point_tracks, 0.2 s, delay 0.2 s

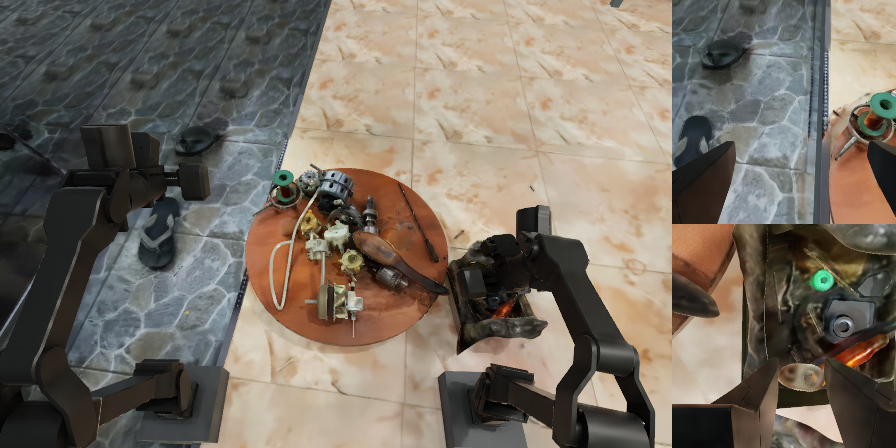R 337 137 786, -2 37 93, 99 -10 6, 21. L -313 -94 692, 1 -32 95, 100 0 -1, 69. Camera 823, 0 -55 -84
0: (518.9, 274.1, 0.675)
1: (482.6, 288.3, 0.785)
2: (500.9, 286.3, 0.787)
10: (138.1, 189.1, 0.579)
11: (194.7, 174.8, 0.692)
12: (148.2, 174.8, 0.693)

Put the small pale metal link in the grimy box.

0: (515.7, 277.9, 0.693)
1: (485.2, 290.8, 0.804)
2: (494.0, 289.9, 0.805)
10: (138.2, 189.1, 0.579)
11: (194.8, 174.8, 0.692)
12: (148.0, 174.8, 0.693)
